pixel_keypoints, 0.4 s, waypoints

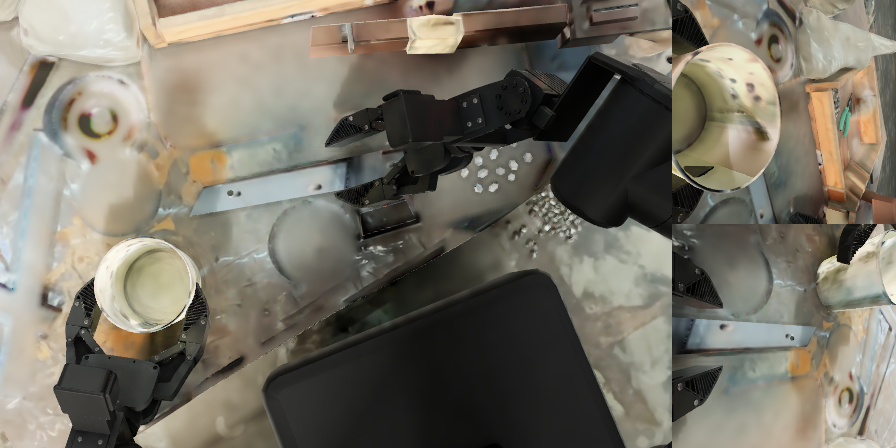R 5 -68 836, -71 20 67, -19 -98 10, 54. L -198 56 805, 12 -82 57, 99 14 0, 93. Camera 861, 2 -11 -99

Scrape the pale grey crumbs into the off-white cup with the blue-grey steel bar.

R588364500511454501498365500 L290732498353585499288571498
